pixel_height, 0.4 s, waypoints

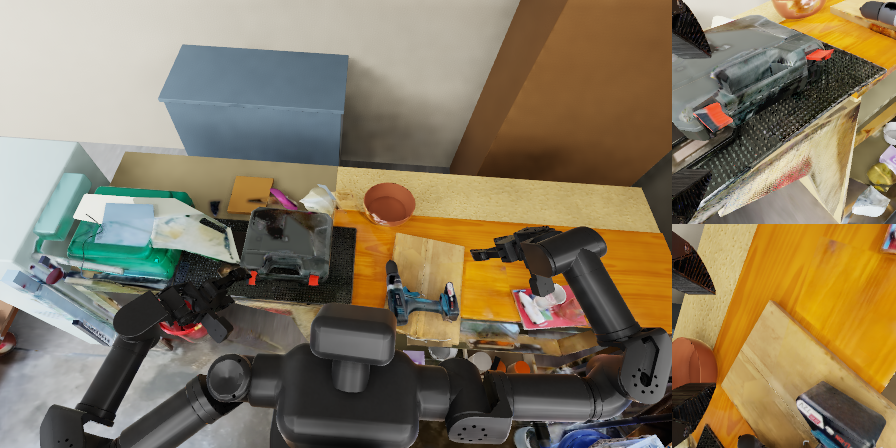R 463 1009 537, -22 87 45, -90 0 -44, 78. L -256 1088 442, 44 74 51, -57 67 -48, 96. Camera 1239, 2 85 52, 100 -2 0

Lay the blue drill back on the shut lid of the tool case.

R485247236500500500501 L242285159493504507509
